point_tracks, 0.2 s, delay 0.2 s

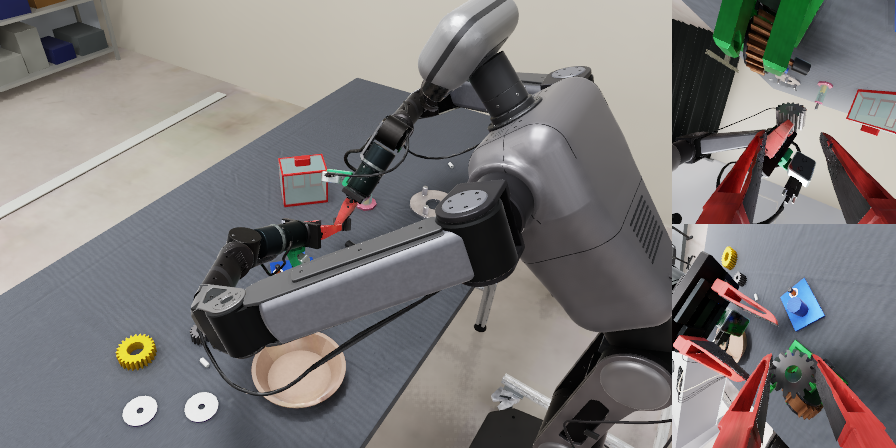R 12 -5 1219, -52 82 23, 20 -14 97, 42. L -23 4 1183, 67 -17 72, -74 -14 65, 55. Camera 906, 0 -78 -63
0: (369.5, 177.3, 1.192)
1: (338.7, 223.4, 1.189)
2: (344.0, 219.8, 1.250)
10: (285.8, 235.9, 1.096)
11: (313.7, 223.4, 1.207)
12: (338.3, 228.2, 1.158)

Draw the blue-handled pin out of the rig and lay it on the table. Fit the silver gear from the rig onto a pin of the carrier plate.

0: (383.9, 171.3, 1.260)
1: (354.5, 210.7, 1.297)
2: (357.2, 209.1, 1.316)
10: (285.7, 236.0, 1.096)
11: (313.5, 223.3, 1.207)
12: (338.4, 228.2, 1.158)
